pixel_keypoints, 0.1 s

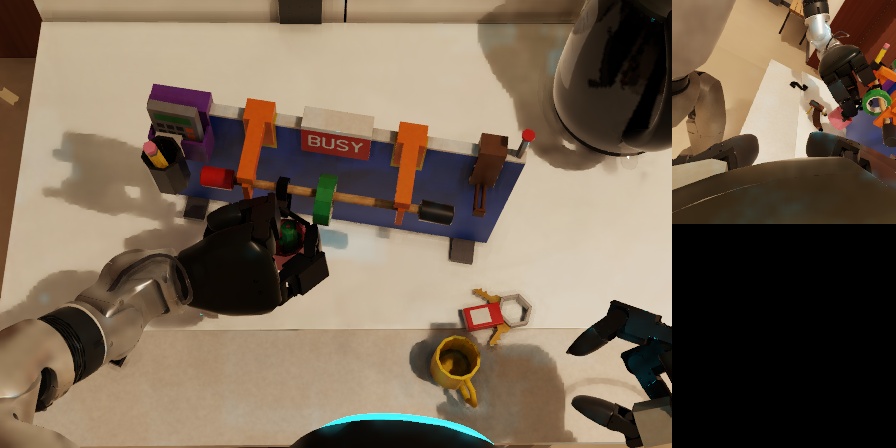R 200 124 697, -95 10 29, -12 -99 -4, 34, tips -30 63 127, -28 104 123, -56 44 54. L -51 1 820, 35 -58 74, 93 28 -22, 50, tips 8 55 132, 6 115 136, 43 41 59. Camera 871, 2 -40 -92

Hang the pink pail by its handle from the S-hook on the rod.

R880713500745768500738680500t500500500i500500500 L393617500478511500420484499t500500500i500501500m500500500
